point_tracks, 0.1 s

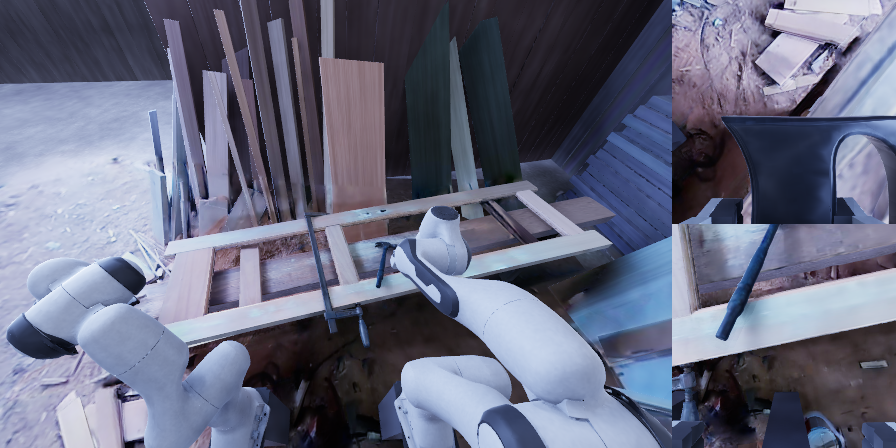R 280 157 865, 0 66 75, 100 -2 2, 77. L -843 337 1004, 4 70 71, -79 -42 45, 39. Camera 1059, -1 -68 -74
0: (427.6, 249.3, 0.775)
1: (403.8, 270.3, 0.864)
2: (432.1, 269.5, 0.866)
10: (102.3, 293.9, 0.918)
11: (120.3, 304.9, 1.017)
12: (126.5, 313.4, 0.991)

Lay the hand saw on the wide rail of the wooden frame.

0: (427.6, 249.3, 0.775)
1: (403.7, 270.3, 0.864)
2: (432.2, 269.5, 0.866)
10: (97.8, 289.5, 0.895)
11: (118.7, 304.1, 0.985)
12: (120.9, 306.9, 0.976)
